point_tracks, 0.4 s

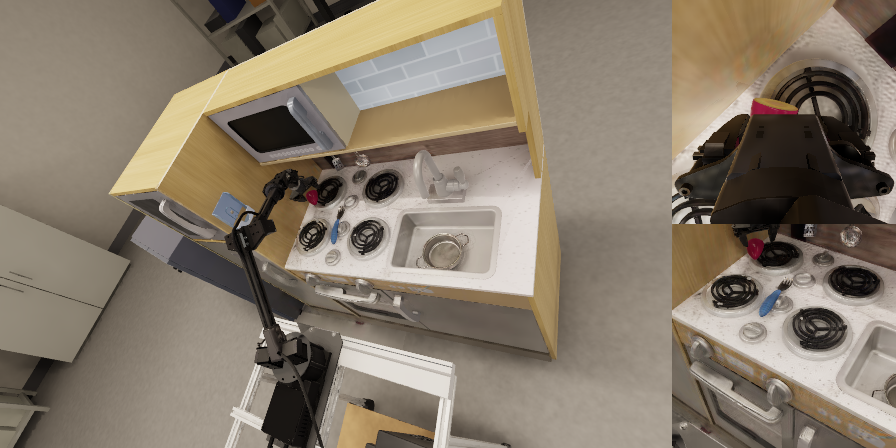R -85 -103 1080, 39 12 91, 72 -65 -22, 50. Camera 791, -53 -49 -69
0: (290.4, 183.1, 0.970)
1: (301.8, 199.1, 1.088)
2: (317.1, 184.4, 1.072)

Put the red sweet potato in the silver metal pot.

0: (294.9, 187.5, 0.999)
1: (305.8, 202.8, 1.116)
2: (321.0, 188.4, 1.100)
